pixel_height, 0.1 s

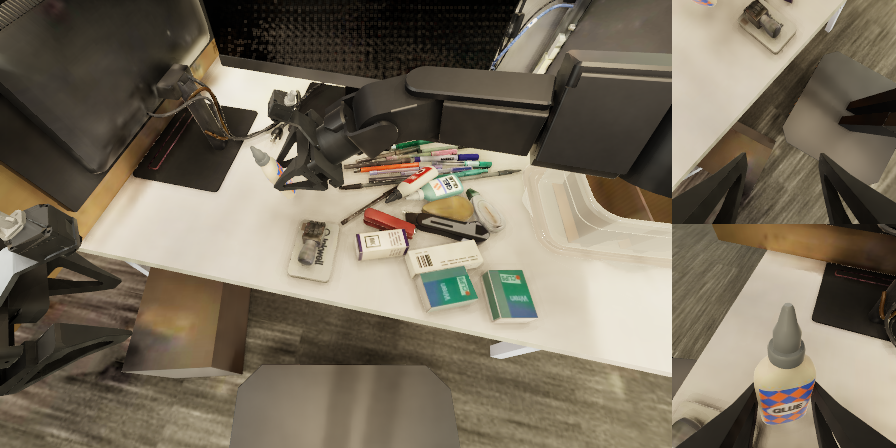R -83 362 299, -80 60 -6, -9 -1 100, 40. L -217 291 73, 43 87 24, 49 0 -87, 56. Base. Camera 461, 0 87 50, 100 0 0

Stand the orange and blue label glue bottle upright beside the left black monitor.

R269172099501498513460 L110309170500500500501 B500500500
